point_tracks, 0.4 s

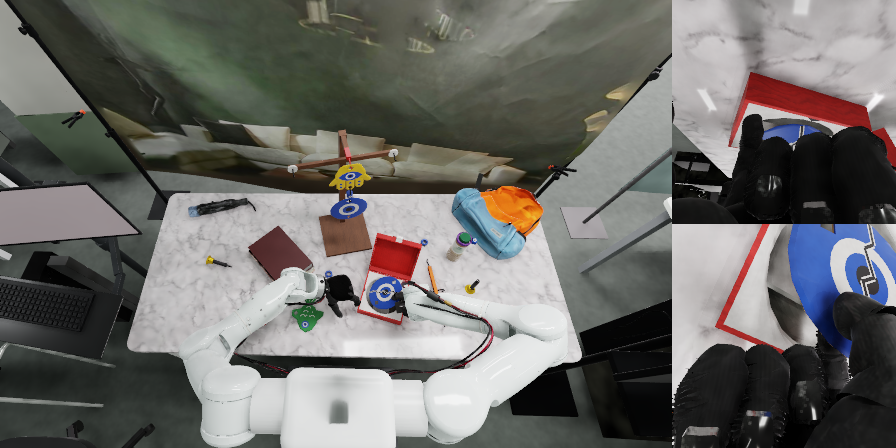R 215 255 1238, -72 -20 66, -49 -53 -69, 0, tips -9 -160 174, -11 -157 165, -14 -128 91, -2 -131 77, 6 -133 70. L 34 297 1234, 16 87 47, 79 -39 47, 58, tips -52 129 198, -33 193 200, -29 126 96, -17 127 82, -2 122 75. Camera 1291, -1 -49 -87
0: (425.9, 307.2, 1.159)
1: (397.0, 296.2, 1.245)
2: (395.0, 294.0, 1.231)
3: (-0.009, -0.160, 0.174)
4: (-0.011, -0.157, 0.165)
5: (-0.014, -0.128, 0.091)
6: (-0.002, -0.131, 0.077)
7: (0.006, -0.133, 0.070)
10: (340.4, 280.4, 1.178)
11: (353.8, 301.7, 1.252)
12: (336.8, 312.7, 1.215)
13: (-0.052, 0.129, 0.198)
14: (-0.033, 0.193, 0.200)
15: (-0.029, 0.126, 0.096)
16: (-0.017, 0.127, 0.082)
17: (-0.002, 0.122, 0.075)

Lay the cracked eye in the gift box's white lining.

0: (423.7, 308.3, 1.172)
1: (395.5, 297.5, 1.260)
2: (393.4, 295.4, 1.246)
10: (340.4, 280.4, 1.178)
11: (354.0, 301.6, 1.253)
12: (336.6, 312.9, 1.215)
13: (-0.051, 0.129, 0.198)
